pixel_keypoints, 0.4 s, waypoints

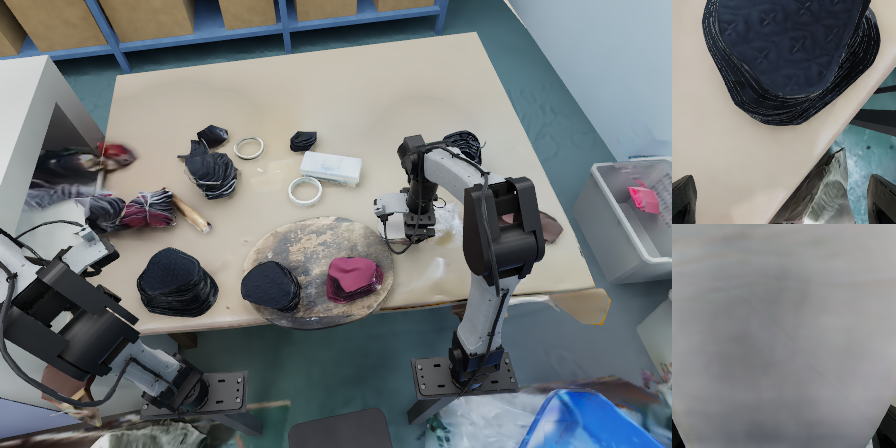R 188 5 949, 2 55 84, -1 -84 55, 82. L -463 122 776, 30 26 92, 69 61 -40, 84. Camera 861, -2 -54 -84

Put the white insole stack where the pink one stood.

R620475532612542528605495525 L211578500280616502259567499
